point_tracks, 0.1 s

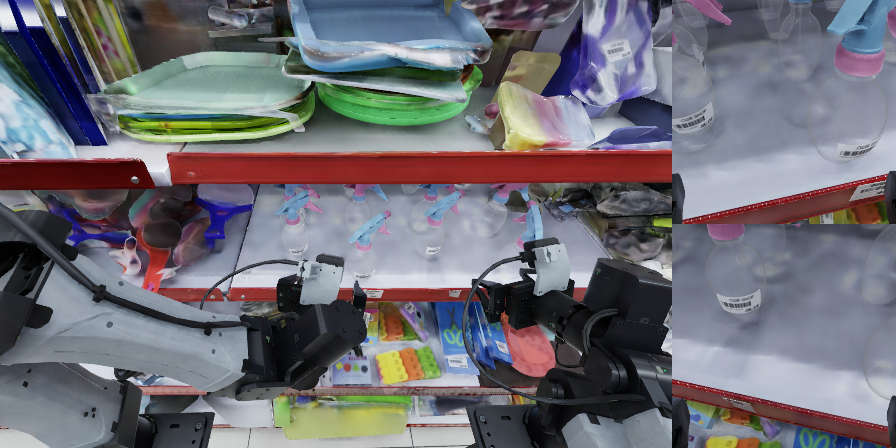R 299 100 528, -21 -27 94, 97 -17 17, 97. L -15 106 533, 18 -42 89, 98 16 -12, 98. Camera 546, 0 -70 -71
0: (564.8, 317.2, 0.415)
1: (472.9, 286.2, 0.518)
2: (529.9, 273.2, 0.537)
10: (311.1, 331.7, 0.426)
11: (359.8, 288.2, 0.526)
12: (296.6, 276.4, 0.540)

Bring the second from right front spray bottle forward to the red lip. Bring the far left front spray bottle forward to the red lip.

0: (540.5, 315.3, 0.417)
1: (460.2, 279.3, 0.528)
2: (523.2, 275.1, 0.535)
10: (285.4, 326.2, 0.429)
11: (338.7, 283.6, 0.528)
12: (276.2, 272.3, 0.543)
